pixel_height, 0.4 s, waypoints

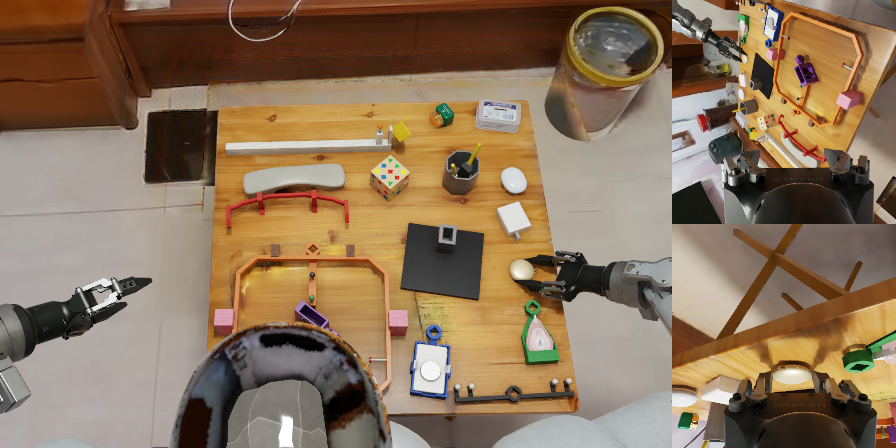R 364 1308 533, -68 64 36, -47 1 -88, 46. L -290 998 372, 61 61 50, -62 76 -18, 78. Camera 1318, 0 90 44, 100 0 0

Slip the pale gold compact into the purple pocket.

R522267046493506499455 L136294319500500500501
